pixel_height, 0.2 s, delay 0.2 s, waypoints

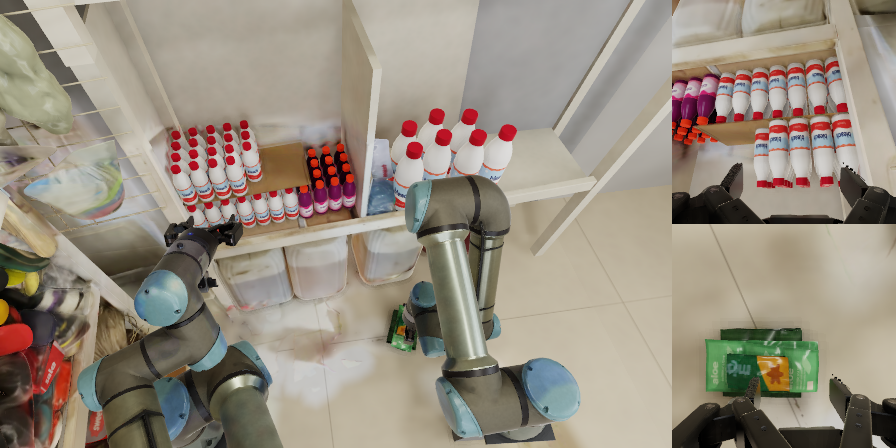R 246 1338 435, 0 100 -1, -25 0 -97, 67. L -277 733 490, -3 52 85, -100 -1 -2, 87. Camera 1477, 0 84 55, 100 0 0

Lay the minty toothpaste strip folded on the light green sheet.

R411327183501500501521
